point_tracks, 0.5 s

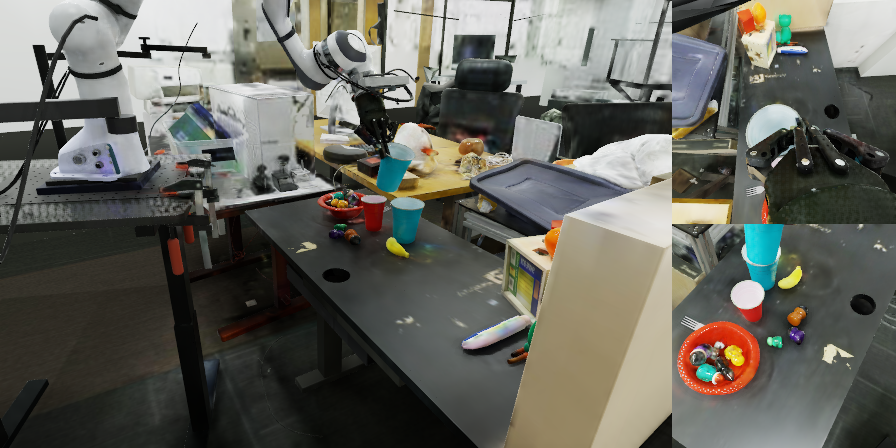R 129 -187 1124, 26 95 -15, -90 18 -40, 7. Camera 548, 1 -91 -40
0: (372.1, 112.4, 1.142)
1: (389.0, 153.0, 1.129)
2: (380.3, 154.3, 1.118)

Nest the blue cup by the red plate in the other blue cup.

0: (378.3, 121.8, 1.170)
1: (399.4, 156.4, 1.132)
2: (393.0, 157.5, 1.124)
